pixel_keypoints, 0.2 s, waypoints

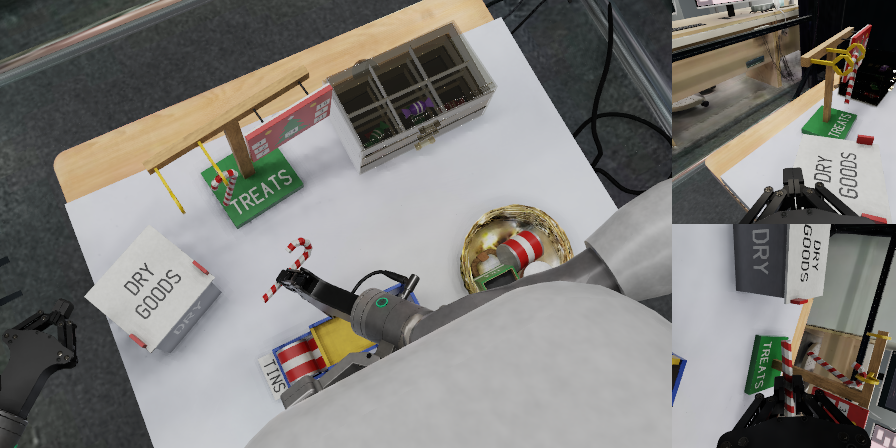R -62 72 849, -69 -22 69, -52 -50 -69, 8. L -339 102 829, 32 -84 44, 94 32 -8, 0. Camera 1012, 0 -27 -96

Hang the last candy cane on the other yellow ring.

R497626511433578497425570501 L180757500238625500224617500
